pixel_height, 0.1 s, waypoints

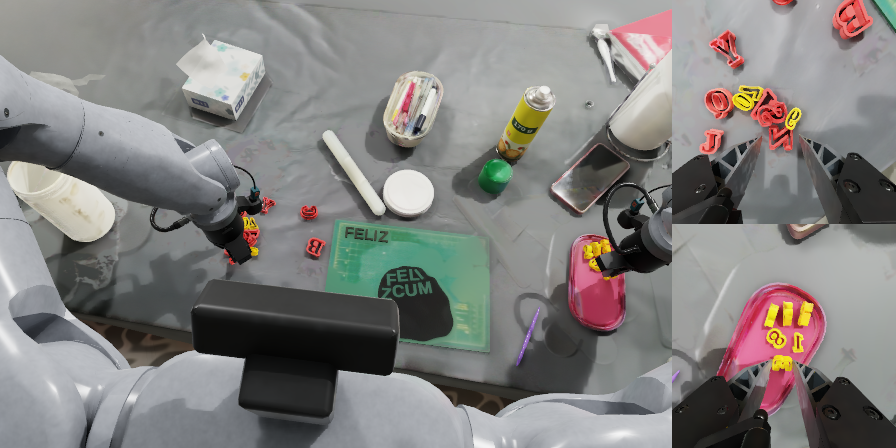R 503 835 297, 0 100 0, 97 0 24, 23. L -193 838 342, 1 100 0, 56 -1 -83, 44. Camera 864, 0 90 43, 100 0 0

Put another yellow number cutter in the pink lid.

R611274024500499499513 L233251017500500500501
